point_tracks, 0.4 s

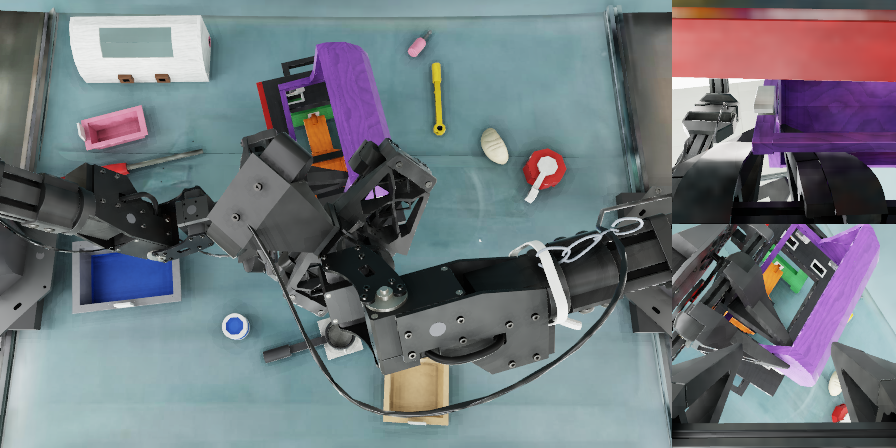R 4 -34 544, -16 -47 87, 60 -75 -30, 60. L 14 -36 605, 97 -24 -5, -22 -94 27, 8. Camera 783, 0 -26 -97
0: (366.9, 254.6, 0.440)
1: (314.9, 219.7, 0.556)
2: (366.3, 154.0, 0.533)
10: (237.7, 216.3, 0.611)
11: (346.8, 176.3, 0.609)
12: (352.8, 201.1, 0.601)

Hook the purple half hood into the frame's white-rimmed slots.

0: (366.9, 254.5, 0.440)
1: (314.8, 219.7, 0.556)
2: (366.4, 154.0, 0.533)
10: (240.2, 221.5, 0.630)
11: (346.8, 186.3, 0.628)
12: (351.0, 203.7, 0.623)
